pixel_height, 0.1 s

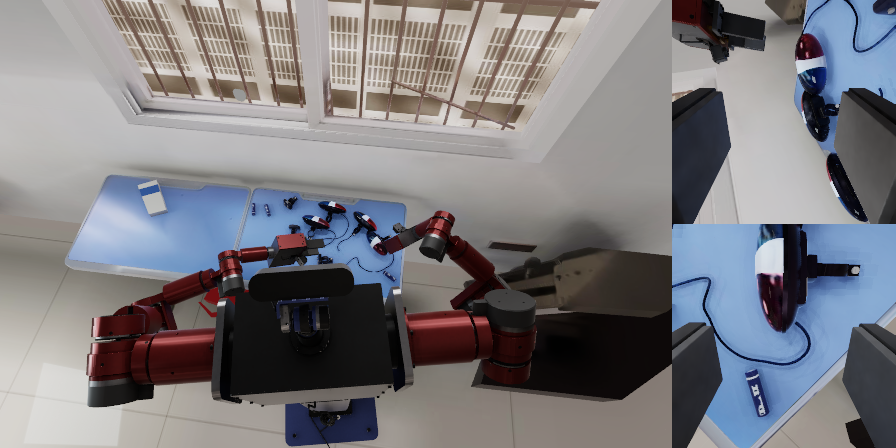R 182 1156 543, -35 92 18, 82 21 53, 54. L -73 1106 510, 90 35 27, -36 93 0, 47. Camera 1267, -1 88 47, 100 1 0

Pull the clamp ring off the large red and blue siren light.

R391244094497499501500 L317247161500500500499
